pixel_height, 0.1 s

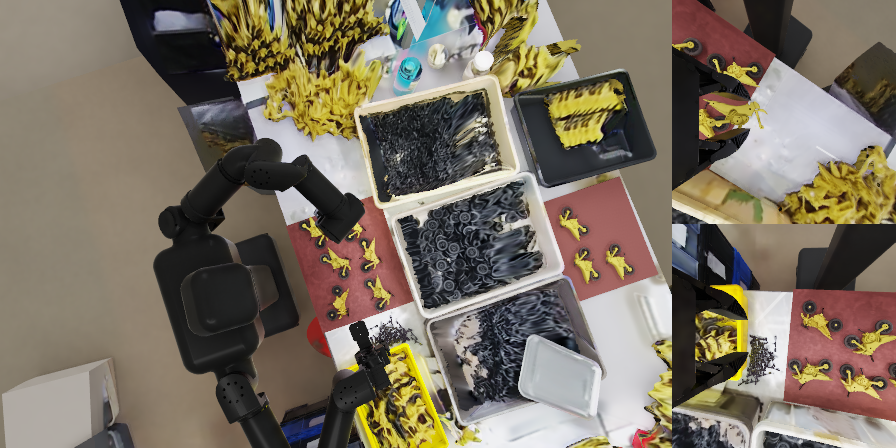R 115 1387 -278, 2 100 2, 91 -3 42, 57. L -35 1436 195, -15 96 23, 66 -7 75, 50. Camera 1511, 0 100 9, 100 0 0

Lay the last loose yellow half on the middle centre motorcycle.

R371361134499506501501 L326208078498489495488
